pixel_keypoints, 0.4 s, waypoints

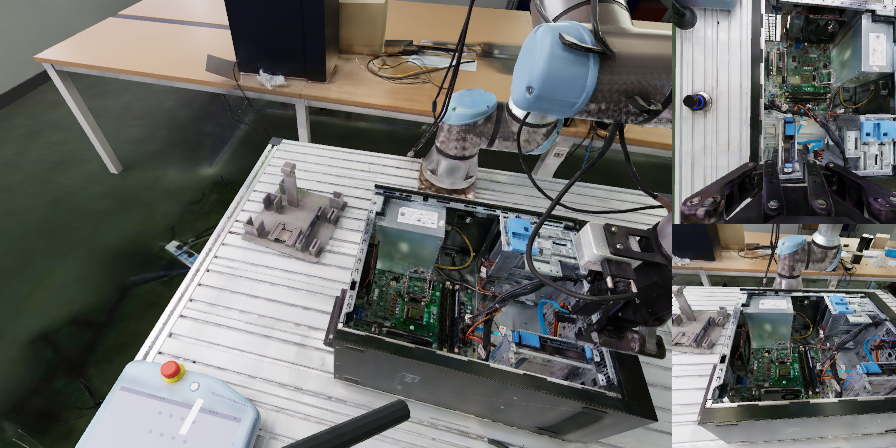R 324 127 443, -1 60 80, 25 -77 59, 32. Camera 674, 0 -66 -75

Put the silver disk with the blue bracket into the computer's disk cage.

R839558439766665447757602457
